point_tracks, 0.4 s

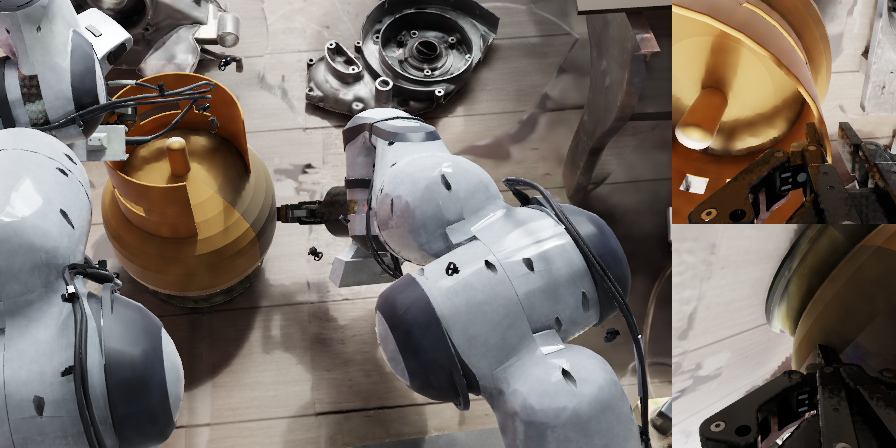R -87 -15 1378, -77 2 64, -64 3 -77, 0. L -317 -108 1207, -1 37 93, -100 5 -3, 21. Camera 1144, 0 -54 -84
0: (339.6, 211.7, 1.301)
1: (283.4, 214.0, 1.385)
2: (274.3, 214.3, 1.370)
10: (75.5, 98.6, 1.095)
11: (83.7, 144.2, 1.206)
12: (114.2, 142.8, 1.207)

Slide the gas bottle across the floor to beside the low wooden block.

0: (331.0, 212.2, 1.300)
1: (274.1, 214.6, 1.383)
2: (265.0, 215.0, 1.367)
10: (69.1, 98.6, 1.095)
11: (77.0, 144.1, 1.206)
12: (108.0, 142.9, 1.207)
